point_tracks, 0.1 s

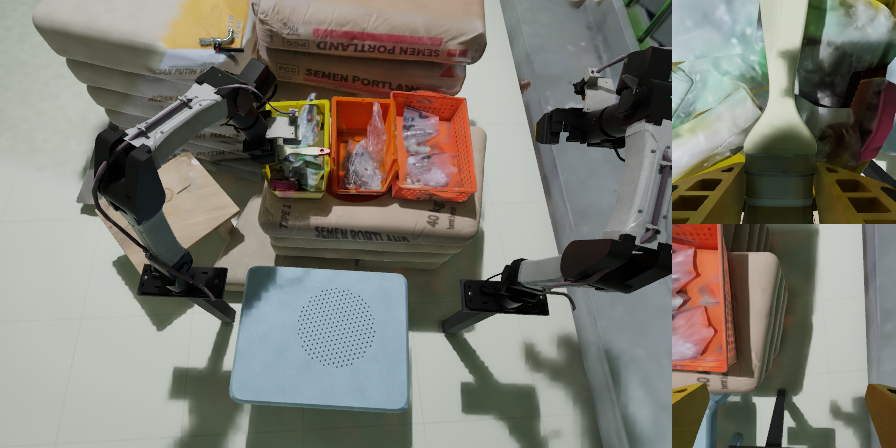R 477 -184 806, -2 -6 100, 100 5 2, 94. L -154 -180 953, 27 33 90, 3 94 -35, 37. Camera 954, 2 -40 -92
0: (609.0, 122.8, 0.686)
1: (539.9, 133.2, 0.804)
2: (594.3, 136.1, 0.807)
10: (249.7, 122.4, 0.844)
11: (272.5, 160.7, 0.943)
12: (273.2, 140.2, 0.963)

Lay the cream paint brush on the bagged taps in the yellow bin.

0: (609.1, 122.8, 0.686)
1: (540.0, 133.1, 0.804)
2: (594.4, 136.0, 0.807)
10: (249.6, 122.5, 0.844)
11: (272.7, 153.9, 0.949)
12: (272.9, 146.8, 0.956)
